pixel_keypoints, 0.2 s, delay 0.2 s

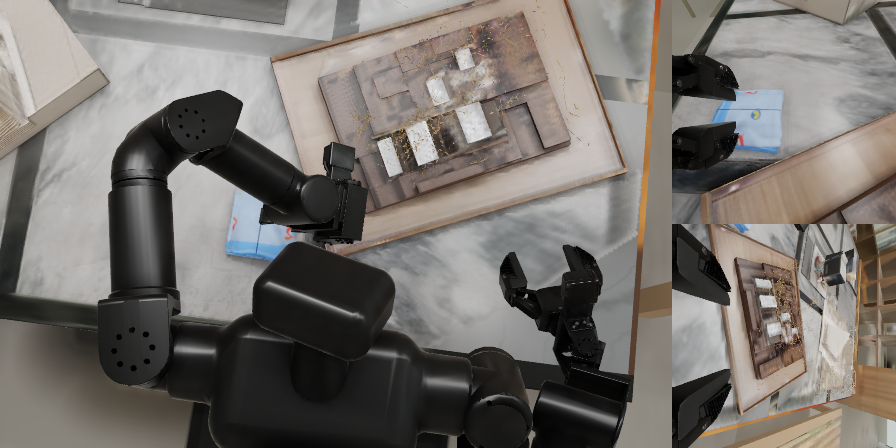R 338 37 1460, -12 -70 70, 99 -13 4, 82. L -107 -4 1632, -52 6 85, 84 21 50, 29. Camera 1703, 0 -16 -99

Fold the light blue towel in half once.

L474487490463502496427488489
